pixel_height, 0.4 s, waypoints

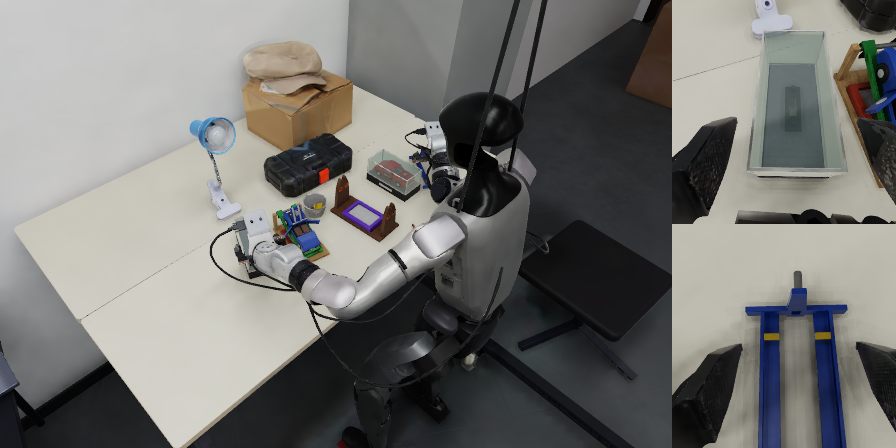R 275 927 1215, -12 72 69, 98 0 17, 78. L -187 867 808, -29 54 79, 94 0 34, 82. Camera 961, 0 71 71, 100 0 0

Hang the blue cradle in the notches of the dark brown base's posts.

R425161014500500501499 L257243095
